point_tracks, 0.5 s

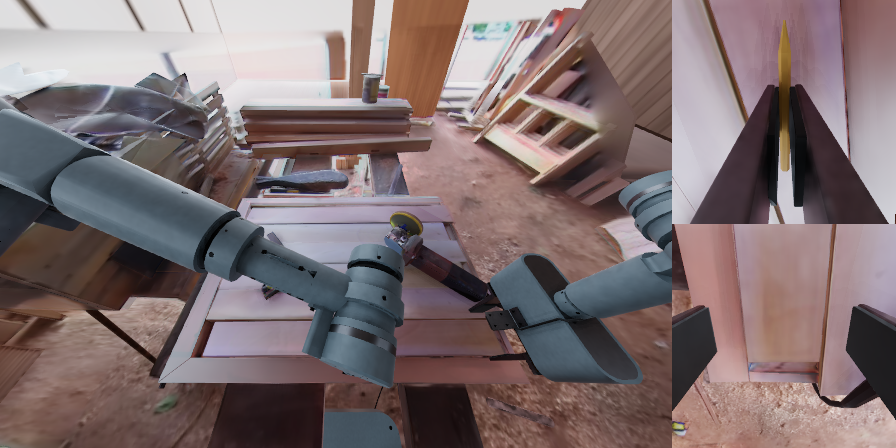R 312 220 383, 0 64 77, 0 -77 64, 79. L 40 236 412, 1 64 77, -20 75 -62, 5. Base. Camera 602, 0 -64 -77
0: (537.7, 316.1, 0.291)
1: (503.1, 362.0, 0.351)
2: (477.4, 306.4, 0.414)
10: (358.9, 317.5, 0.319)
11: (353.5, 338.1, 0.404)
12: (355.1, 325.4, 0.419)
base: (0.000, 0.000, 0.000)

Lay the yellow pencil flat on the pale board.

0: (538.0, 316.2, 0.291)
1: (503.1, 361.8, 0.351)
2: (477.6, 306.7, 0.414)
10: (358.6, 319.6, 0.323)
11: (353.2, 338.2, 0.409)
12: (354.5, 328.1, 0.421)
